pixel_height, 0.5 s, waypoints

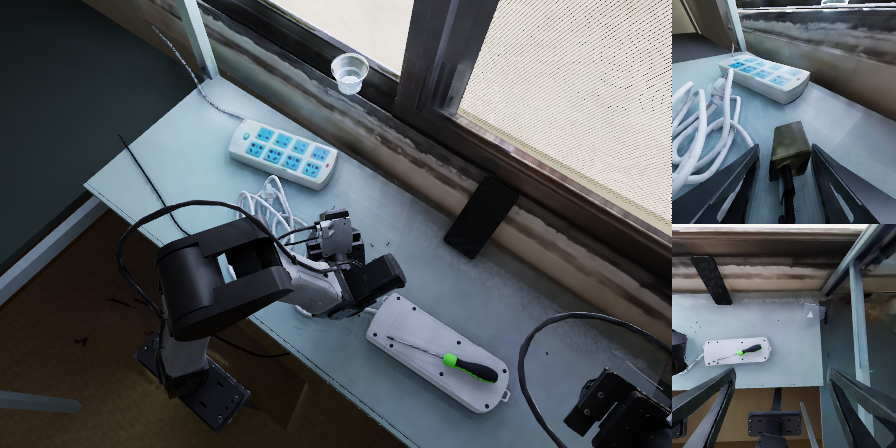R 310 492 11, 30 87 40, 79 1 -61, 97. L -14 770 360, -20 37 91, 98 -1 21, 55. Camera 798, 0 90 43, 100 0 0

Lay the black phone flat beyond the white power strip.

R628422290494500506501 L337255074476509496499
